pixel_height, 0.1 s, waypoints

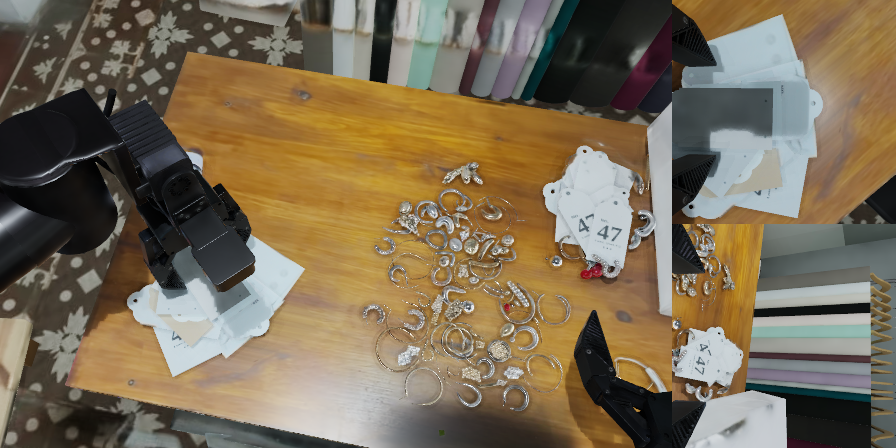R 319 631 192, -2 27 96, 100 0 2, 103. L -166 751 281, 2 100 -7, -80 -3 -60, 80. Camera 786, 0 91 41, 100 0 0

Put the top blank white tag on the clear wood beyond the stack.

L206269031500501500499
